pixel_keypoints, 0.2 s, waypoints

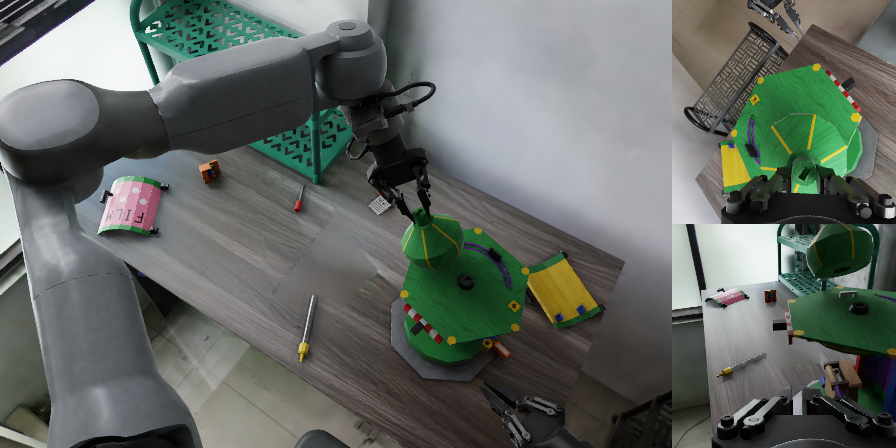R 236 258 855, -57 -39 72, 78 -53 33, 12. L 135 -13 865, 43 69 58, -90 33 27, 24. Camera 1073, 0 -52 -86

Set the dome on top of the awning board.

R714822500 L585397459603492459616487465
